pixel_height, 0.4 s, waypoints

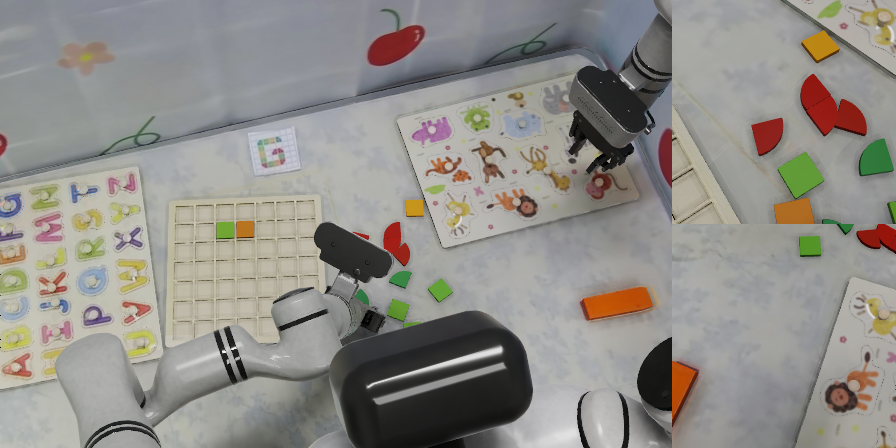R 339 1080 538, -14 98 -10, -60 0 80, 30. L 32 1188 358, 20 92 35, 87 0 -50, 35. Camera 1212, 0 93 37, 100 0 0

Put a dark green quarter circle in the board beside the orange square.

R587154132500499499499 L360304015500499500501
